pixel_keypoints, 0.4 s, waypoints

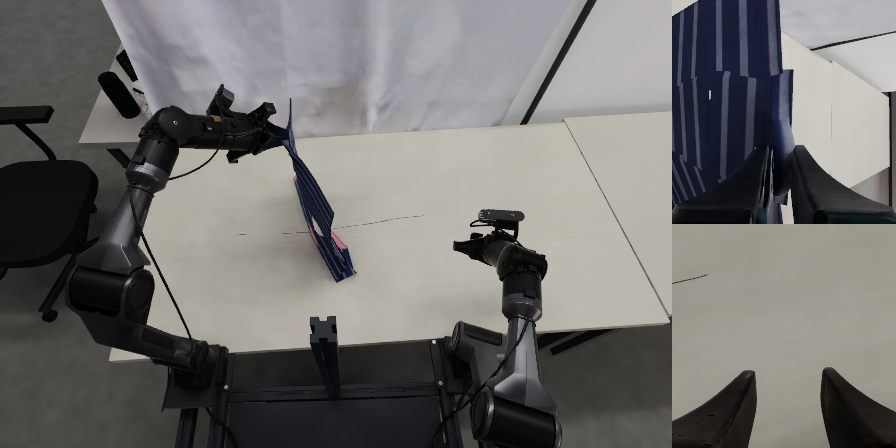R 340 47 853, 10 -10 99, 99 12 -9, 36. L -114 -176 745, 70 -11 70, 60 -43 -67, 12. Camera 939, -2 -51 -86

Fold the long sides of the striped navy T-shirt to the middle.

R664545500632528500661533500 L367389545423386547418394536
